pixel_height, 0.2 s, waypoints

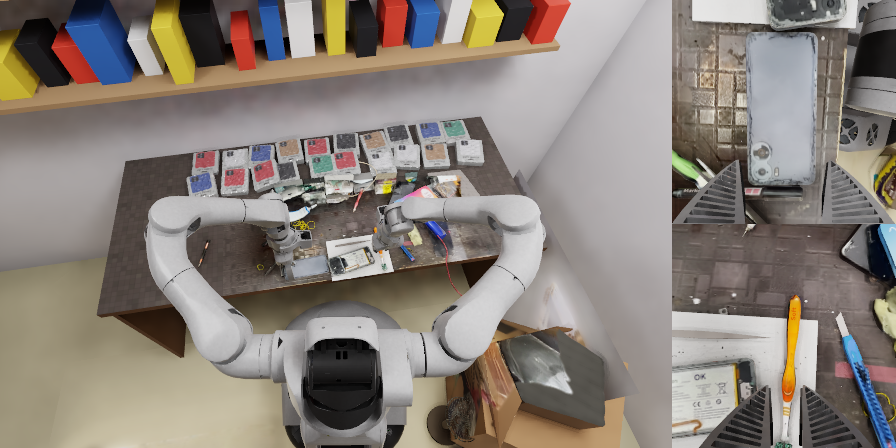R 140 1227 658, -6 97 23, 98 1 22, 27. L -192 1240 593, 0 100 0, 20 0 -98, 79. Camera 1274, -2 85 53, 100 2 0

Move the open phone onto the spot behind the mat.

R378247057501481500540 L290267034500500500502
